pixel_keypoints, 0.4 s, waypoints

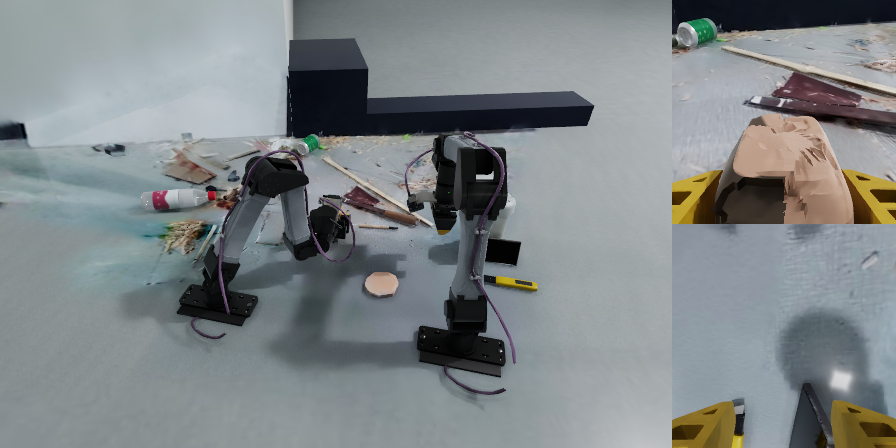R 291 7 1209, -3 87 50, 8 -49 87, 44. L -1 -29 1364, 23 -47 85, 97 14 -19, 52. Camera 850, -1 -80 -60

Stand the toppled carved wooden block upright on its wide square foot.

R610446500605513497602494503 L490514500517491498484483503
